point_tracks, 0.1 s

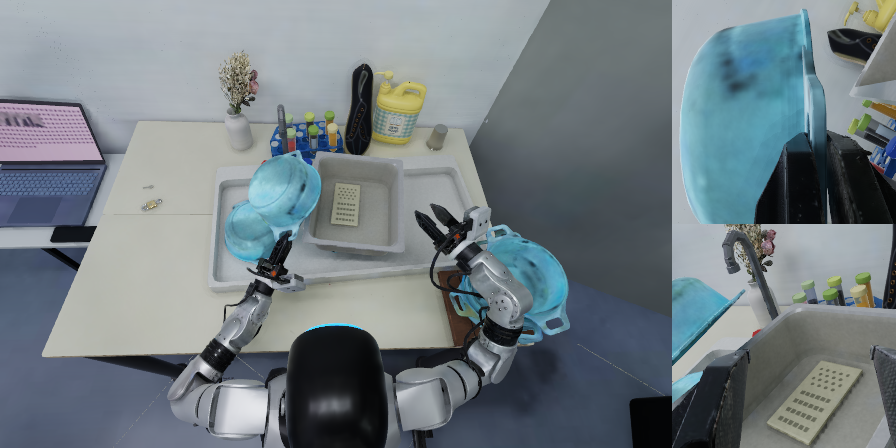R 188 -26 681, -57 -71 42, 77 -29 56, 45. L -112 34 758, 41 -89 19, 44 37 82, 5. Camera 868, 5 -51 -86
0: (470.1, 255.2, 0.631)
1: (417.2, 215.9, 0.663)
2: (436.6, 207.5, 0.699)
10: (263.6, 287.4, 0.736)
11: (290.0, 240.5, 0.769)
12: (283.9, 236.9, 0.748)

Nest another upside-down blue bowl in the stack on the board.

0: (447.9, 249.2, 0.645)
1: (397.9, 209.1, 0.664)
2: (415.7, 201.8, 0.707)
10: (263.2, 284.2, 0.739)
11: (290.2, 237.5, 0.762)
12: (284.3, 234.5, 0.747)
